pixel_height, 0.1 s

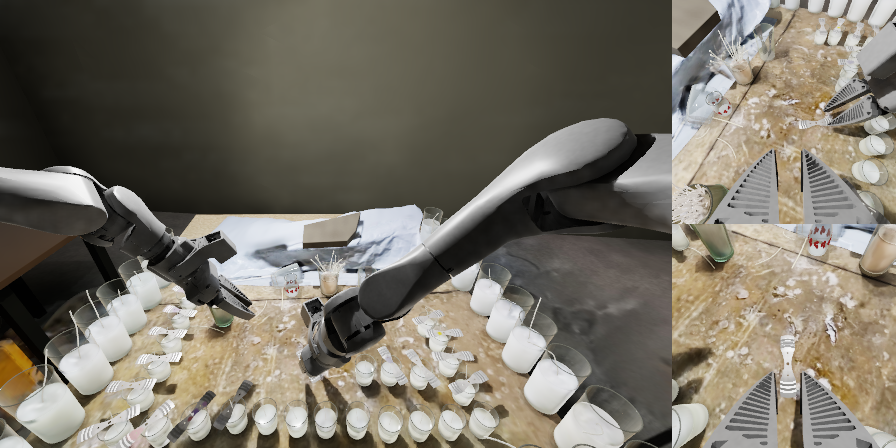R -51 633 408, -24 90 36, 85 1 53, 31. L -208 501 462, 46 87 21, 43 0 -91, 32. Base. Camera 678, 1 50 87, 100 -1 0

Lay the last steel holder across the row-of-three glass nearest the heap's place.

R314366044500500498502 L247309178500500500501 B500500500
